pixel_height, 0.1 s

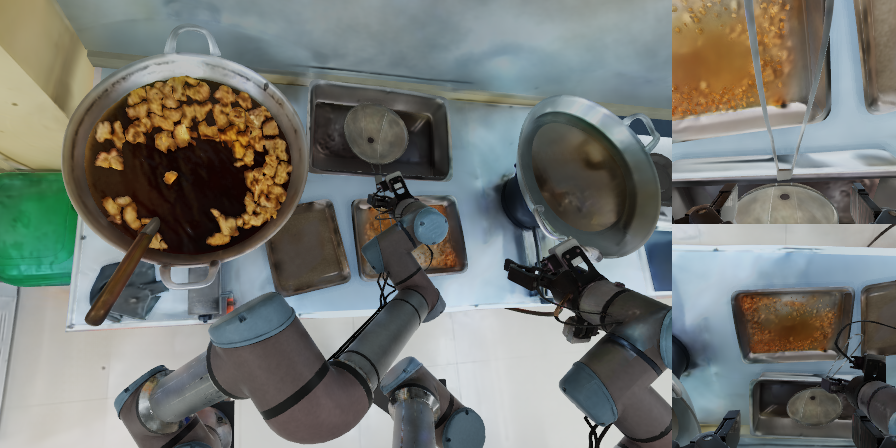R 561 659 103, -2 88 48, -100 0 -5, 88. L 388 976 331, 2 87 50, -100 0 5, 88. Camera 1183, 22 95 23, 97 -23 0

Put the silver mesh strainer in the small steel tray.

L389199200500500500500
